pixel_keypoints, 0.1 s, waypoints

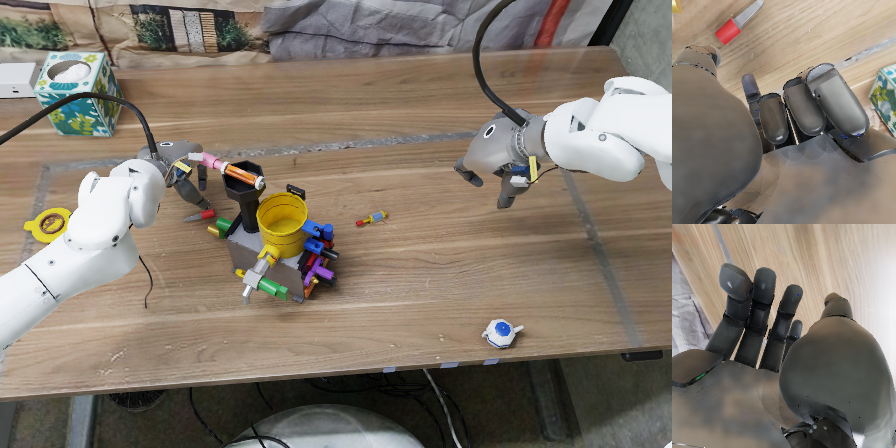R 231 -48 830, -5 66 75, -48 -67 56, 39, tips -71 138 237, -72 189 235, -92 134 186, -105 129 163, -107 127 139. L -238 -51 1000, -5 57 82, -29 -79 53, 27, tips -71 142 219, -70 180 219, -36 153 135, -15 153 131, 1 157 123. Camera 876, 0 -55 -84

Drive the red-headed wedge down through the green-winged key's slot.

R678357498669474497641432500t500500500i500499500r500500500 L359395511367446510371479507t500501500i500499500m500500500l500500500
